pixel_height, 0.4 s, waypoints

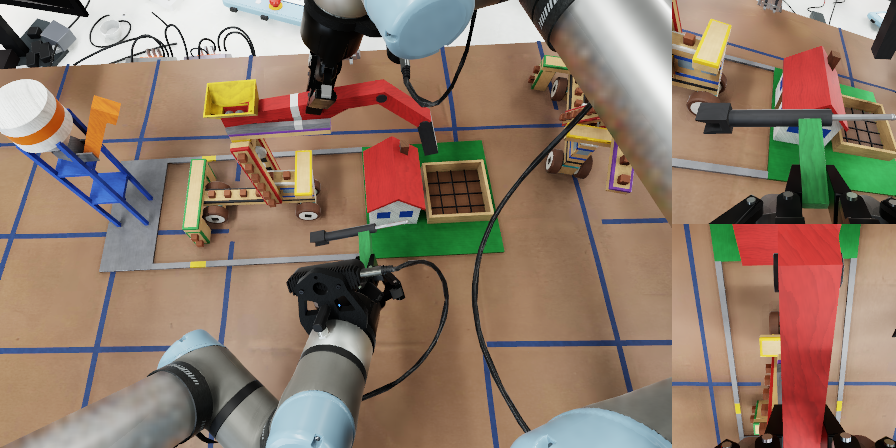R -58 498 419, -27 96 -1, 3 -1 -100, 24. L 13 629 213, 20 60 77, 94 -34 2, 18. Camera 828, -5 91 41, 100 5 0

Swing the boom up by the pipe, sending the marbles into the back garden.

R337099332500500500476 L367264199500500500482
